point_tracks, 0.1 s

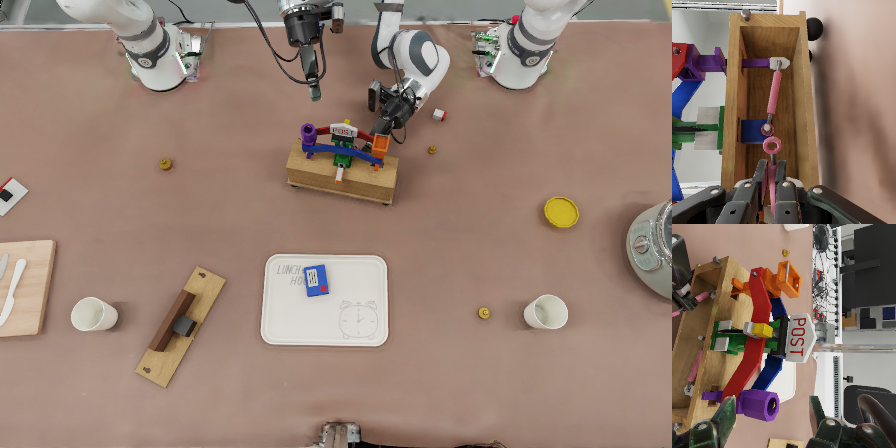R -47 -287 941, 18 97 18, 3 18 -98, 60. L 79 -187 1106, -60 78 -17, 5 25 97, 8. Camera 1050, -2 -33 -94
0: (305.0, 40.0, 0.920)
1: (315.5, 98.2, 0.981)
2: (314.8, 93.8, 0.902)
10: (392.4, 119.1, 1.126)
11: (366.0, 155.0, 1.119)
12: (366.2, 150.6, 1.092)

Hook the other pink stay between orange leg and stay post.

0: (293.9, 30.7, 0.880)
1: (309.7, 90.2, 0.947)
2: (301.5, 89.0, 0.871)
10: (386.4, 116.6, 1.121)
11: (364.1, 154.8, 1.111)
12: (364.1, 151.8, 1.092)
